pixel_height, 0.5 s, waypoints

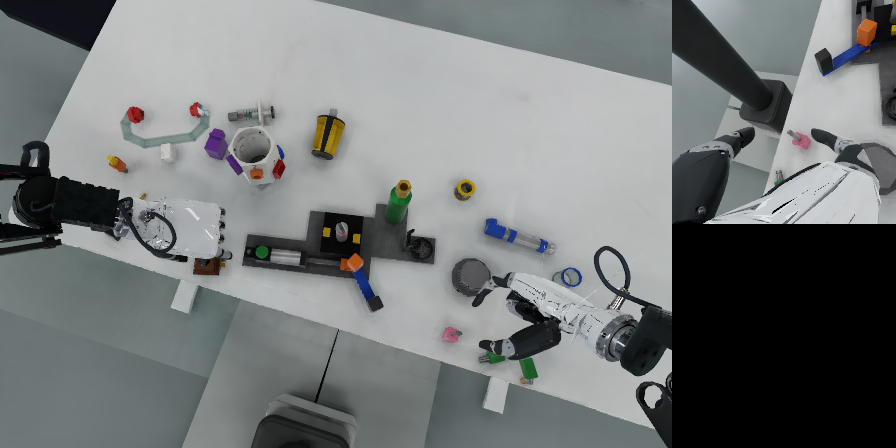R 182 631 43, -68 69 -25, -1 34 94, 50, tips 0 94 197, -1 172 206, -11 117 143, -31 122 144, -48 129 144. L -224 716 148, -4 97 -24, 100 4 0, 53, tips 26 92 198, 28 172 208, 31 119 145, 50 121 142, 66 128 140. Camera 760, -2 96 27, 100 2 0

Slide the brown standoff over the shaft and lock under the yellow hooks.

R481322129500500500505t500500500i500500500 L205261036500500500447t500510500i500490498r500500500
